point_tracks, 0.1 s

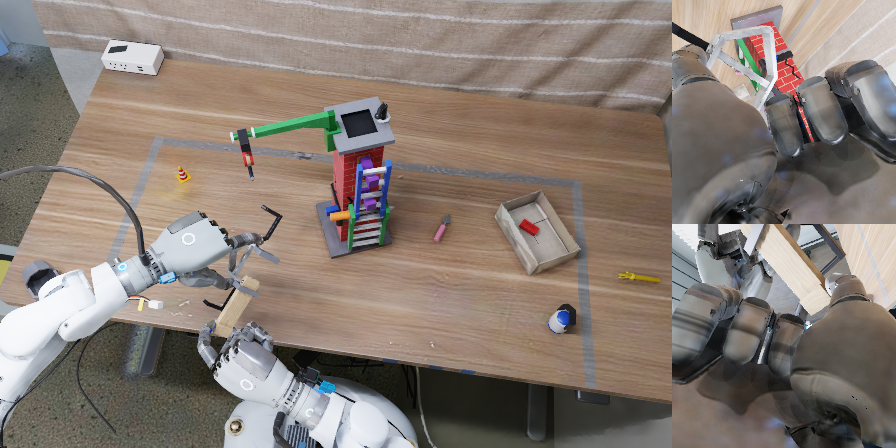R -189 178 940, -32 -62 71, 64 41 65, 27, tips -49 -144 233, -47 -181 234, -20 -143 134, 1 -143 131, 21 -149 124. L -168 66 978, 25 15 96, 51 -86 0, 69, tips -73 127 220, -76 212 220, -32 149 122, -11 151 120, 9 156 112. Camera 1116, 0 -48 -88
0: (238.5, 388.0, 0.855)
1: (213.4, 324.9, 0.925)
2: (235.0, 332.8, 0.956)
3: (-0.049, -0.144, 0.233)
4: (-0.047, -0.181, 0.234)
5: (-0.020, -0.143, 0.134)
6: (0.001, -0.143, 0.131)
7: (0.021, -0.149, 0.124)
10: (208.1, 254.8, 0.863)
11: (253.2, 239.8, 0.978)
12: (227.5, 283.0, 0.978)
13: (-0.073, 0.127, 0.220)
14: (-0.076, 0.212, 0.220)
15: (-0.032, 0.149, 0.122)
16: (-0.011, 0.151, 0.120)
17: (0.009, 0.156, 0.112)

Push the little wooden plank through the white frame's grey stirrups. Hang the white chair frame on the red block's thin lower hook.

0: (241.8, 382.6, 0.855)
1: (218.2, 320.6, 0.928)
2: (236.2, 327.3, 0.953)
5: (-0.020, -0.142, 0.135)
10: (208.0, 254.6, 0.863)
11: (246.9, 250.2, 0.978)
12: (233.8, 272.3, 0.978)
14: (-0.075, 0.212, 0.220)
